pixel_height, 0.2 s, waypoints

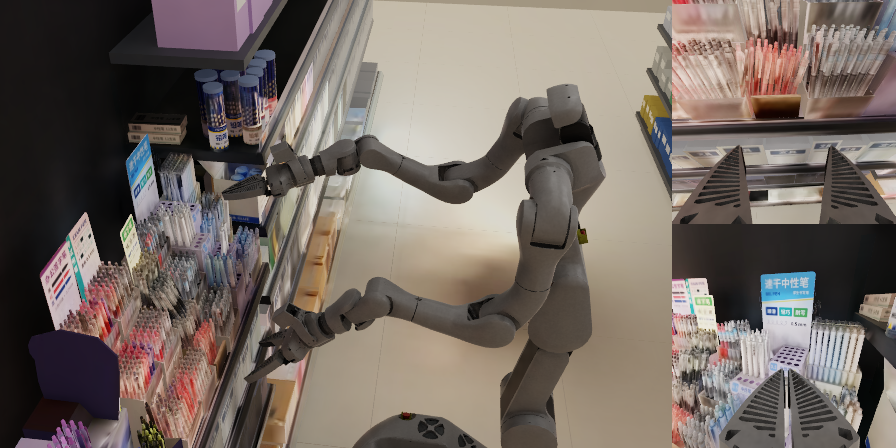R -292 1062 1692, -95 24 -20, -21 -1 98, 5. L -204 1361 1367, -75 65 14, 19 1 98, 119. Base. Camera 1385, 0 56 83, 100 0 0

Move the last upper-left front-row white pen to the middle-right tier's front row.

R228198314500500500495 L256361024 B500500500
